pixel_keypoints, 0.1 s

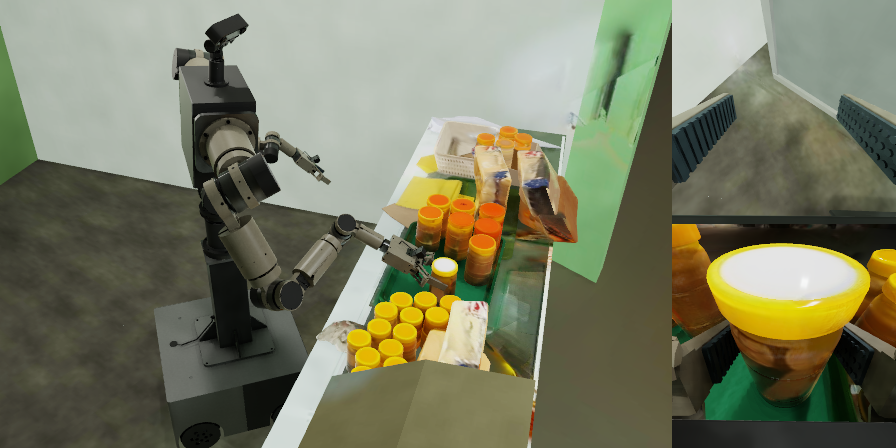R 299 151 1845, 88 48 4, -26 55 -80, 61. L -40 -190 2785, 66 46 60, 32 55 -77, 76. Base. Head -41 43. Camera 1256, 0 -83 -56

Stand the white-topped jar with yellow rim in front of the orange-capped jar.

R570549499609574490607586508 L471409500 B500500500 E500499
